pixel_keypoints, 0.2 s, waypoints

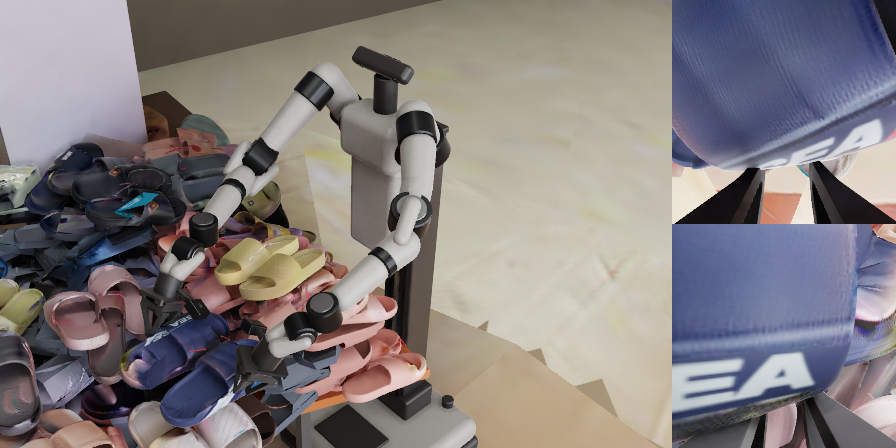R -397 234 1666, -34 93 11, -41 -4 -91, 21. L -191 335 1564, -53 72 45, 79 23 56, 28. Base. Camera 1382, 0 -83 -56

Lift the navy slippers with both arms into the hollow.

R343586491333663491321666486 L428676506409733508387726507
